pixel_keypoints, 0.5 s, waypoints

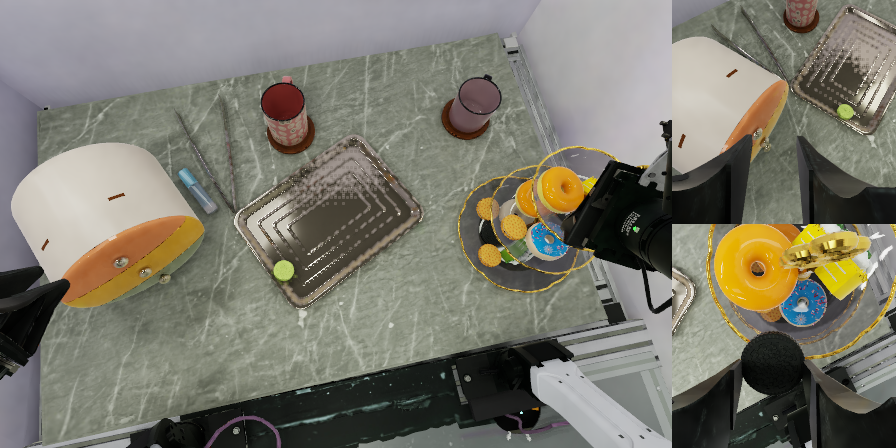R 325 2 474, 19 -33 92, 95 30 -8, 44. L -305 59 384, 32 -71 62, 93 35 -9, 34. Camera 761, 0 -26 -97

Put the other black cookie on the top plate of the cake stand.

R813580550744496528787517528 L114756499228598500188572500
